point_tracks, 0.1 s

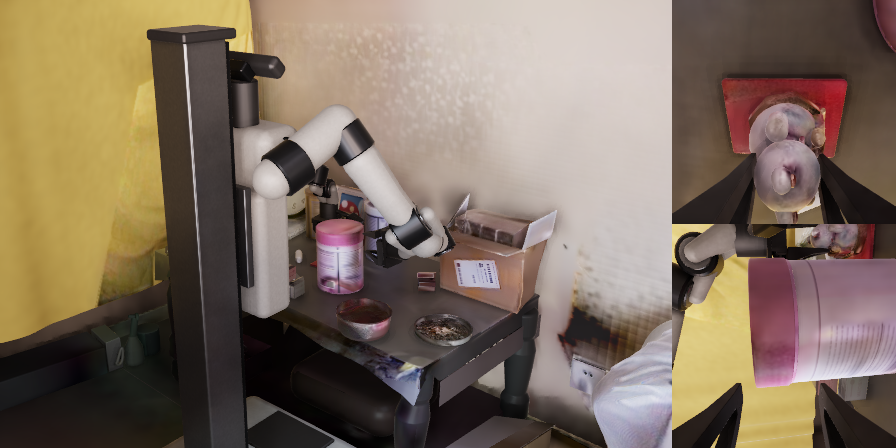R 87 50 2029, -70 -12 71, 10 96 26, 48. L -21 59 2286, 0 94 35, -51 30 -81, 38. Camera 905, 0 -94 -34
0: (401.8, 248.7, 1.945)
1: (367.0, 230.5, 2.021)
2: (369.2, 254.4, 2.038)
10: (328.8, 206.1, 2.244)
11: (324.1, 246.4, 2.263)
12: (333.9, 240.3, 2.309)

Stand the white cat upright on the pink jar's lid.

0: (401.8, 248.7, 1.944)
1: (367.0, 230.6, 2.021)
2: (369.3, 254.4, 2.038)
10: (328.8, 205.0, 2.244)
11: (327.3, 243.2, 2.279)
12: (330.6, 241.1, 2.295)
